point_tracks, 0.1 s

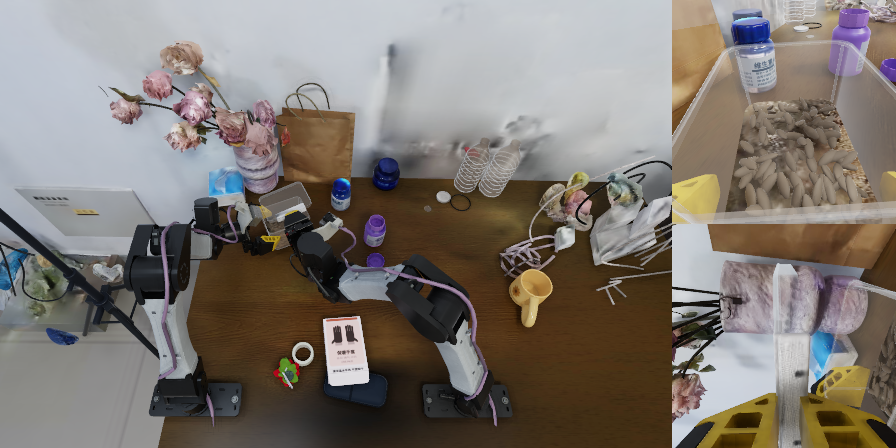R -111 -20 975, -39 -71 58, 13 58 80, 9. L -178 7 1068, 90 -16 41, 37 79 -49, 81. Camera 977, 3 -54 -84
0: (308.9, 251.9, 0.905)
1: (291.0, 212.6, 0.963)
2: (293.6, 219.5, 0.986)
10: (228.2, 233.8, 1.019)
11: (277.2, 241.3, 1.043)
12: (266.9, 212.4, 1.093)

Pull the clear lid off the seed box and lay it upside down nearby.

0: (310.7, 250.9, 0.899)
1: (292.4, 211.8, 0.957)
2: (293.9, 216.5, 0.973)
10: (228.1, 234.9, 1.018)
11: (274.9, 236.6, 1.052)
12: (269.0, 219.5, 1.082)
